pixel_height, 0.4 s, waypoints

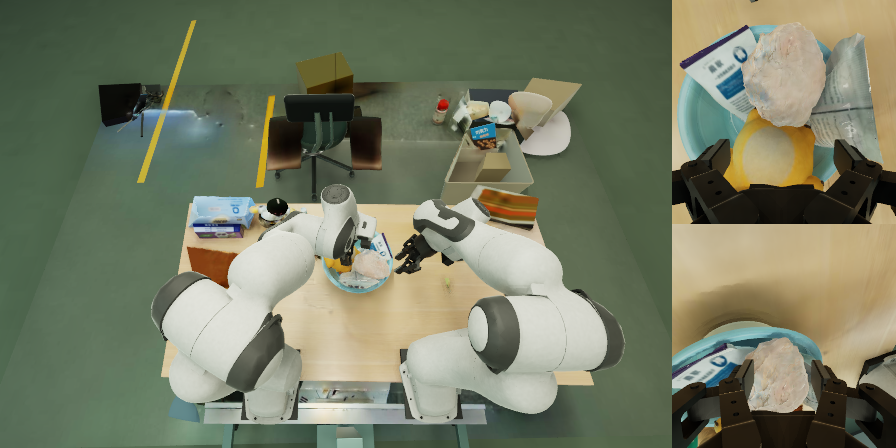R 204 1080 418, -55 82 -17, -15 -29 -95, 48. L 50 1047 451, 16 99 -3, -25 1 -97, 85. Camera 1237, 0 89 46, 100 0 0

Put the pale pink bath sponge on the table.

R399264152499500500499 L355252173498498499500
